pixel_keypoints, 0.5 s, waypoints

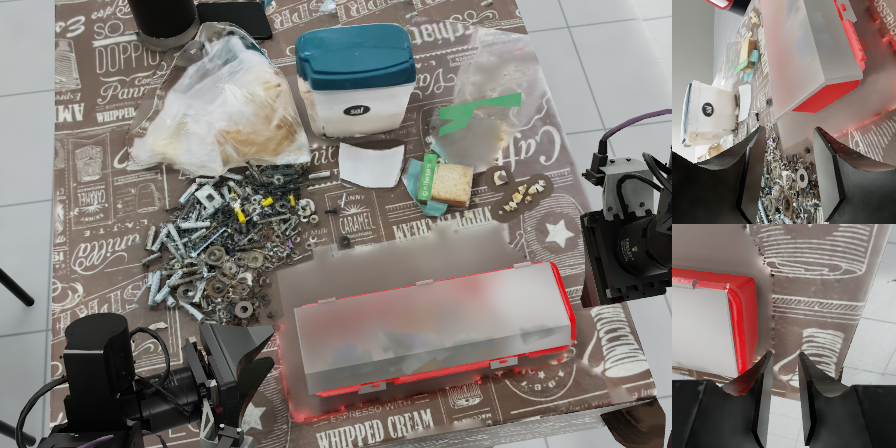R 303 81 861, -23 21 95, 96 -13 26, 20. L -79 140 816, 92 -18 36, -3 87 50, 38. Camera 868, -2 -45 -89

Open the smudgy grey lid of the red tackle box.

R818586498740611499766604498 L335731511442720508442664512
